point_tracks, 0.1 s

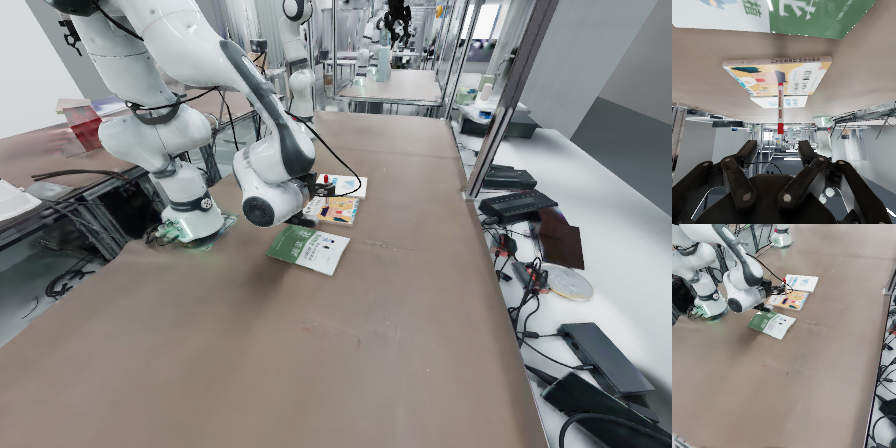R -60 -139 804, 26 -32 91, -96 -17 22, 64. Camera 580, 0 -77 -64
0: (304.8, 189.9, 0.694)
1: (330.2, 185.0, 0.794)
2: (306.8, 181.7, 0.813)

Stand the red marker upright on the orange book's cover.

0: (305.0, 191.0, 0.694)
1: (330.0, 186.0, 0.795)
2: (306.5, 182.6, 0.813)
